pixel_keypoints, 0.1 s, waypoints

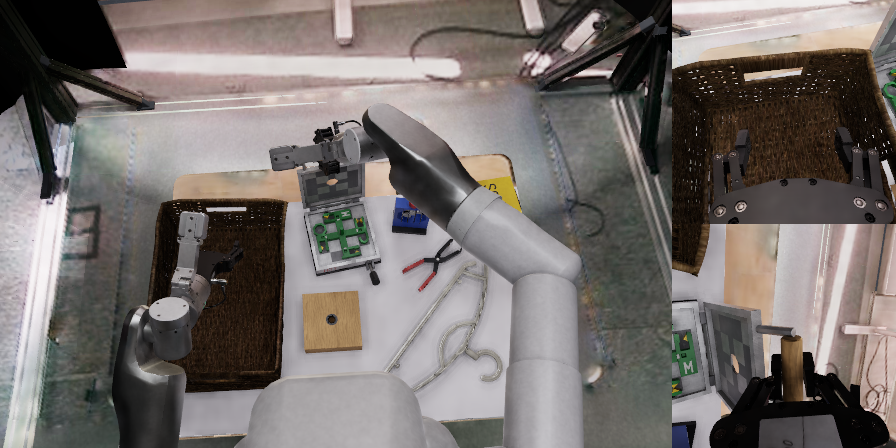R -36 -139 1194, -39 -3 92, -19 -98 -11, 17. L -228 42 1143, 9 -47 88, 99 8 -6, 70. Camera 1238, -2 -41 -91

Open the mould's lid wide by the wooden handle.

R505381506483396505481380506
